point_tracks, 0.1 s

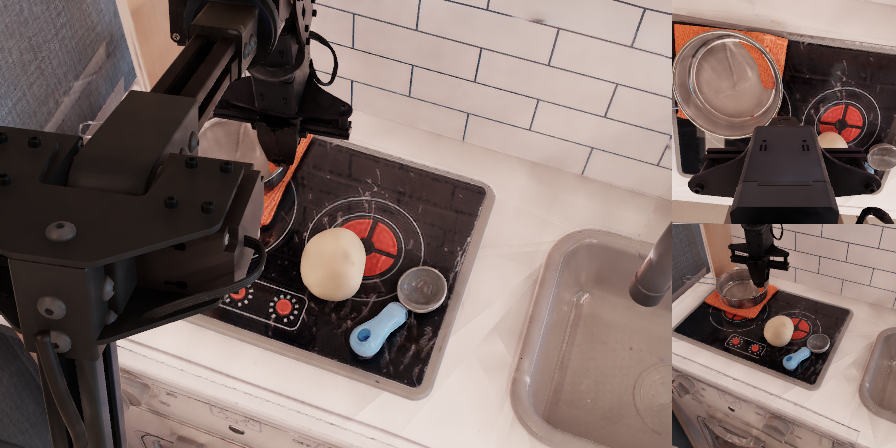R -38 -57 665, 2 50 86, 97 19 -13, 0. Camera 606, 0 -54 -84
0: (270.9, 32.5, 0.562)
1: (270.9, 143.0, 0.666)
2: (297.5, 147.8, 0.664)

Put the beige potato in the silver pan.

0: (270.0, 36.0, 0.558)
1: (243.7, 142.9, 0.665)
2: (324.0, 156.4, 0.658)
